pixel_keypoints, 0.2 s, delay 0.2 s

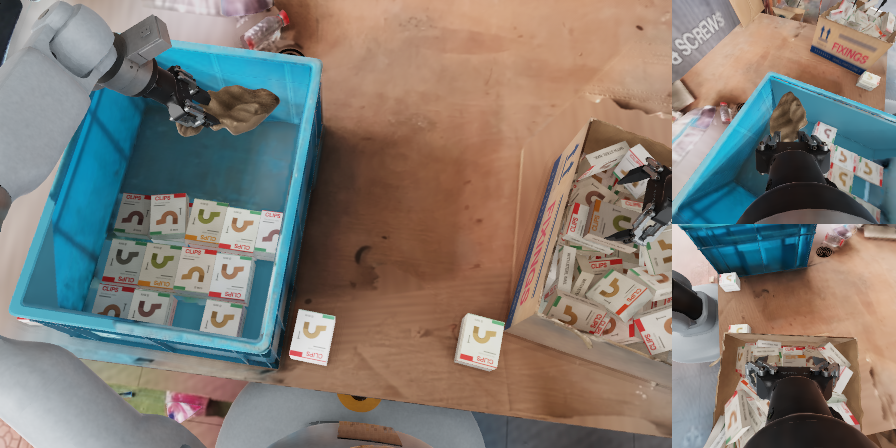R 458 -21 997, -31 22 92, 33 -89 32, 102. L -209 -191 1049, 45 17 87, 30 90 -33, 38. Camera 1177, 0 -34 -94

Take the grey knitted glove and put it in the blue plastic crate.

R845458511778534510792438510 L331309526379351530376337518
